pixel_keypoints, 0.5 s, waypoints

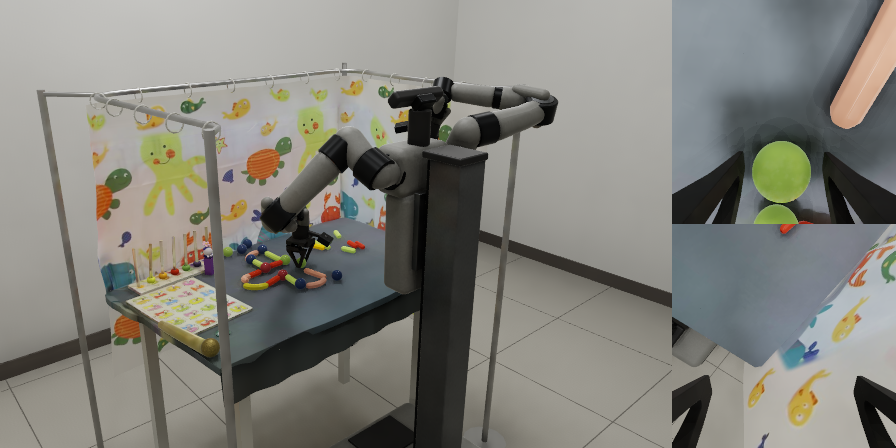R 276 -211 1924, -19 83 53, 18 -50 85, 89. L -115 126 1983, 1 94 34, -34 32 -88, 50. Camera 821, 0 -94 -34

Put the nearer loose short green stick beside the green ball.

L474474500471529503478520499
